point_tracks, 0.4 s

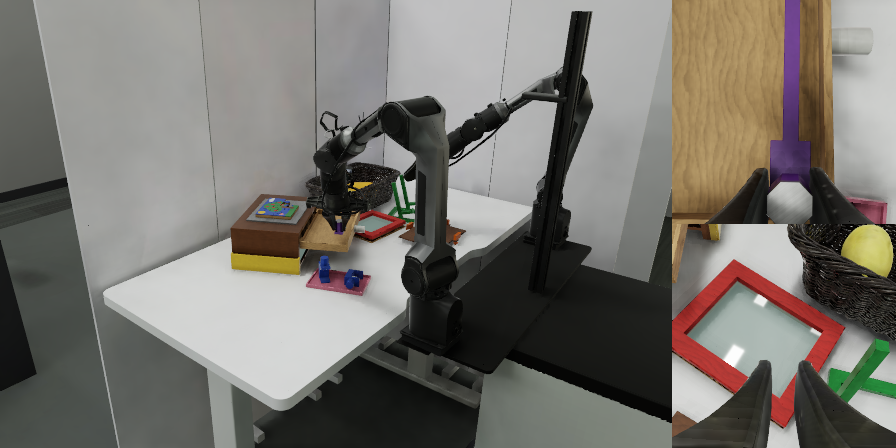R 202 -135 1549, -73 53 44, 17 -47 86, 13. L 8 1 1327, 8 66 74, 98 6 -17, 18. Camera 636, 1 -92 -38
0: (443.4, 150.3, 1.496)
1: (408.1, 177.9, 1.535)
2: (408.8, 173.2, 1.563)
10: (335.1, 188.5, 1.238)
11: (347.2, 224.7, 1.324)
12: (331.7, 223.7, 1.331)

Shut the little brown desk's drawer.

0: (426.7, 168.4, 1.494)
1: (389.2, 193.7, 1.516)
2: (388.6, 188.7, 1.544)
10: (348.5, 184.2, 1.231)
11: (351.6, 220.1, 1.322)
12: (341.7, 220.4, 1.321)
